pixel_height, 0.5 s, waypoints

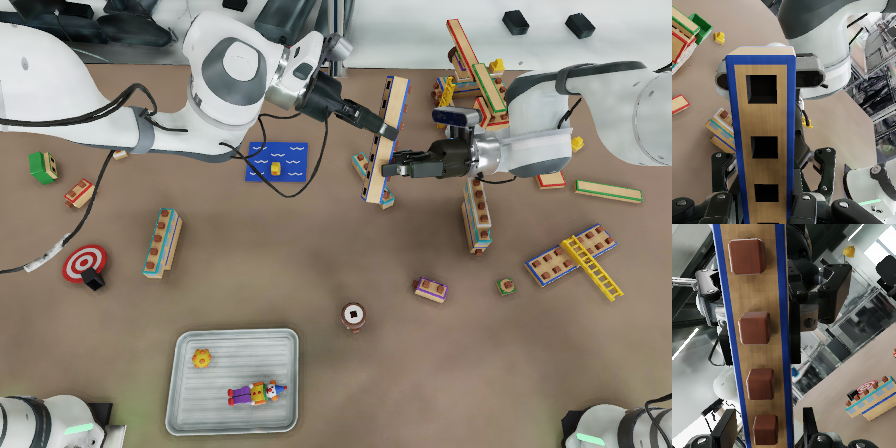R 86 632 440, -96 -14 -25, -28 65 70, 51. L 95 587 486, 87 47 -15, 24 -66 -71, 32. Camera 904, 0 89 45, 100 -1 0

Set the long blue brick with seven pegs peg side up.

R380167271500501498501 L387133315500500500468
